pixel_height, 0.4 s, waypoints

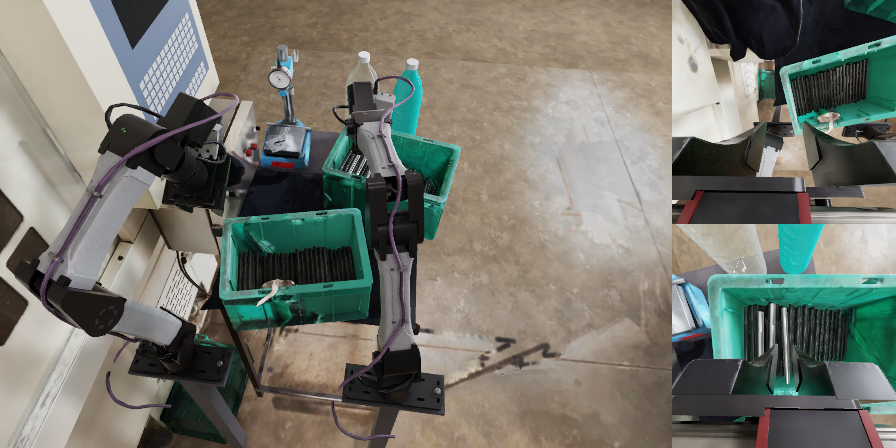R 96 804 859, 26 72 65, 93 -1 -36, 23. L -249 663 559, 5 88 46, 99 2 -14, 56. Camera 956, 0 79 62, 100 0 0

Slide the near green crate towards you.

R374148181496495503501 L244215256514528496499
